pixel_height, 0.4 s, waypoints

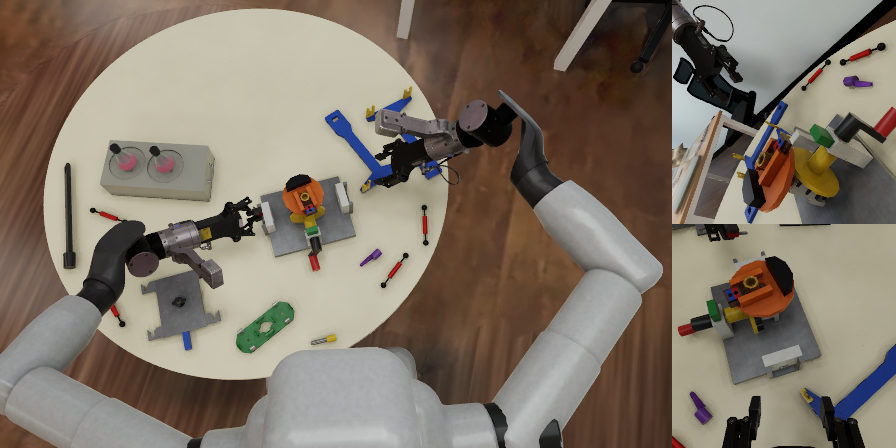R 81 983 470, -67 74 3, 5 1 100, 51. L -193 1051 390, 84 33 43, -2 81 -59, 10. Camera 1176, -2 94 33, 100 2 0

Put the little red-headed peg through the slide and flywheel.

R382168193500500500501 L299195194487465431490
